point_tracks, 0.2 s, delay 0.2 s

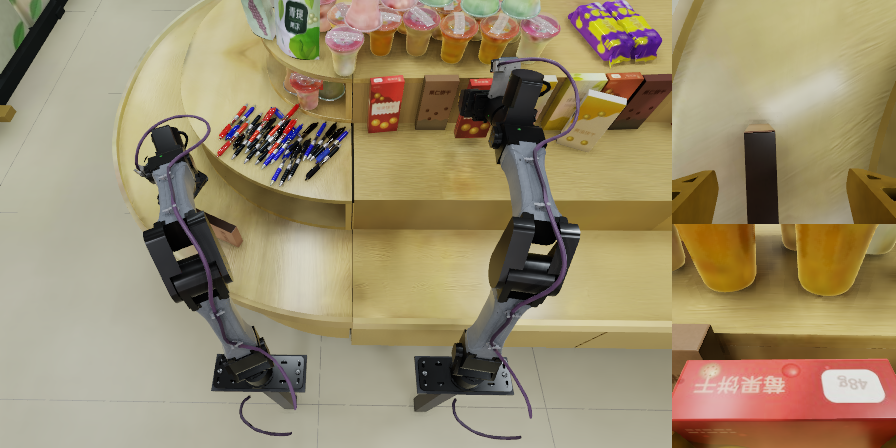R 342 -299 909, -1 -63 78, 100 -3 -1, 73. L -378 -72 989, -31 18 93, 46 -83 31, 61. Camera 944, -2 -51 -86
0: (502.8, 115.3, 0.816)
1: (464.8, 94.1, 0.910)
2: (505.3, 92.9, 0.909)
10: (182.0, 182.0, 0.877)
11: (193.6, 182.4, 1.001)
12: (174.8, 208.6, 0.976)

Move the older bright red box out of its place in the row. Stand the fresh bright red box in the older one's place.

0: (506.1, 109.7, 0.814)
1: (474.9, 85.9, 0.904)
2: (506.5, 85.9, 0.902)
10: (183.6, 186.2, 0.894)
11: (194.4, 188.5, 1.019)
12: (175.7, 213.8, 0.990)
